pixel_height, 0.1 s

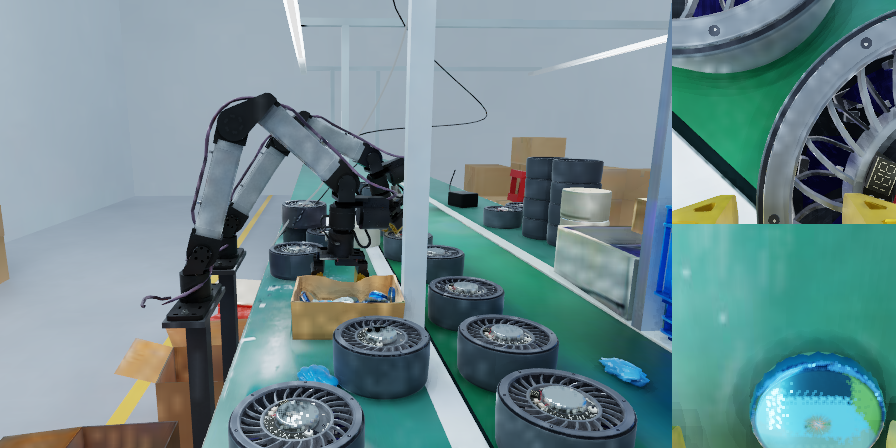R 5 345 1015, -5 100 4, 100 5 7, 70. L 169 296 1431, 29 91 30, 73 0 -69, 37. Camera 369, 0 19 98, 100 0 0

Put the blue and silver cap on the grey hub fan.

R344289022501500496501 L391230071500500501501
